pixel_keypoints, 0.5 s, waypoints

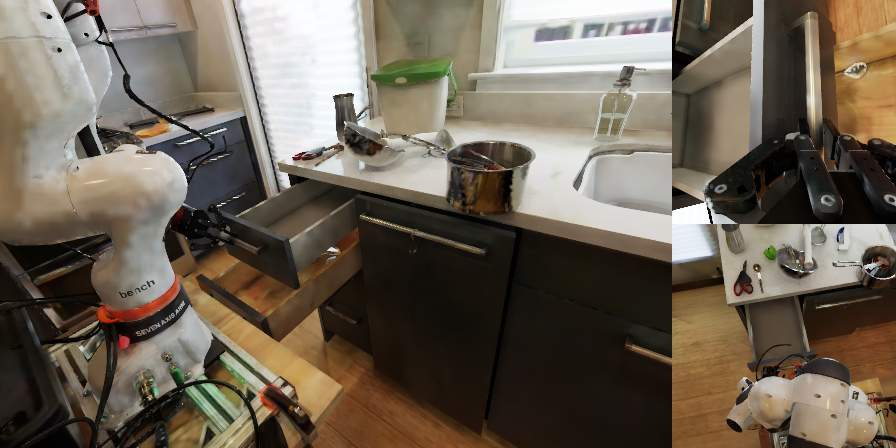R -281 39 887, 84 40 36, -39 92 -10, 15. Camera 366, -13 -86 -50

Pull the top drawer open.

R350495498397518493393529494
